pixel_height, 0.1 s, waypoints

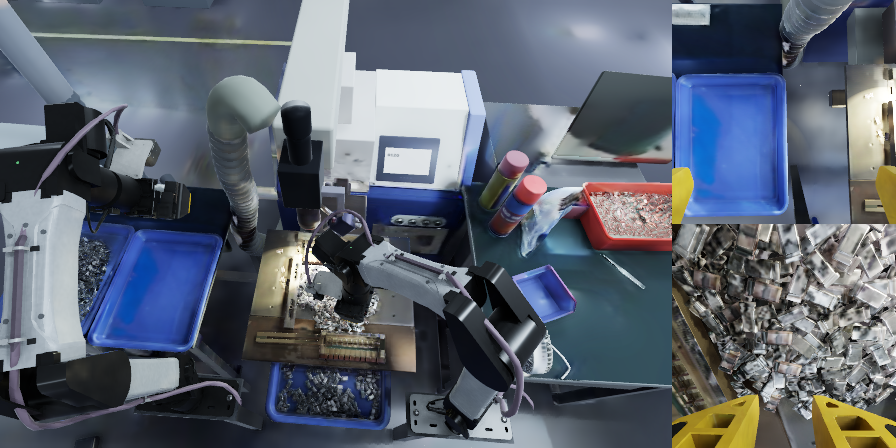R 46 776 284, 1 100 0, 29 0 96, 27. L -330 519 389, 4 88 48, 100 -1 -8, 94. Camera 872, 1 84 55, 100 -1 0

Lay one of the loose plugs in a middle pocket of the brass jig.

R353308089499500500501 L154202353
